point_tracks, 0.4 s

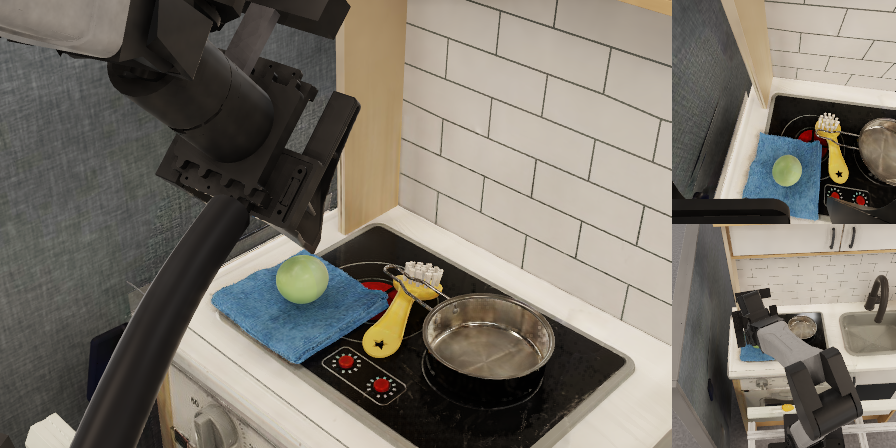R -50 0 719, 40 31 86, 80 33 -49, 74. Camera 502, 0 -83 -55
0: (180.9, 165.0, 0.615)
1: (220.8, 203.5, 0.742)
2: (318.6, 245.7, 0.696)

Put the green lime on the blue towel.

0: (180.1, 150.9, 0.611)
1: (221.9, 192.2, 0.738)
2: (319.9, 233.3, 0.691)
